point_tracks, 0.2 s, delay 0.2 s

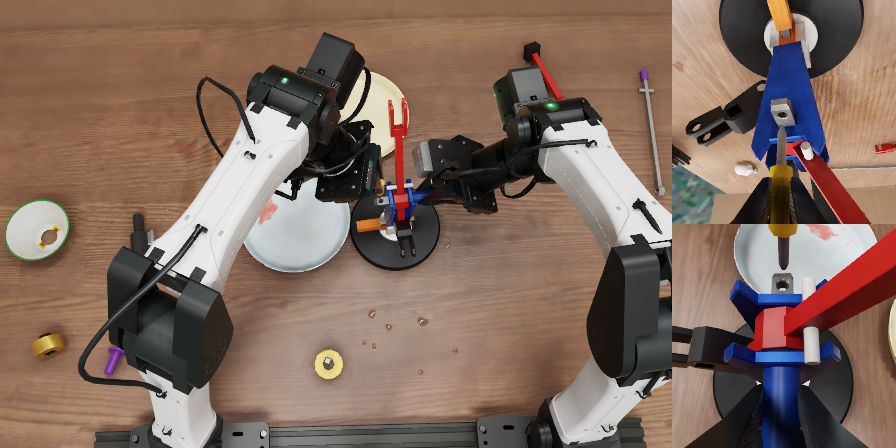R 131 -42 833, -68 30 67, -11 -94 31, 17. L 54 -52 783, 52 34 79, 14 -94 31, 10. Camera 917, -1 -32 -95
0: (498.4, 164.6, 0.753)
1: (428.3, 207.0, 0.827)
2: (424.3, 183.5, 0.838)
10: (328.9, 146.5, 0.688)
11: (376.6, 175.8, 0.787)
12: (374.0, 195.9, 0.778)

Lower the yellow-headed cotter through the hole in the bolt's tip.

0: (498.3, 164.7, 0.753)
1: (427.4, 201.7, 0.830)
2: (425.2, 188.9, 0.836)
10: (332.0, 148.1, 0.690)
11: (375.2, 181.2, 0.790)
12: (373.3, 194.6, 0.784)
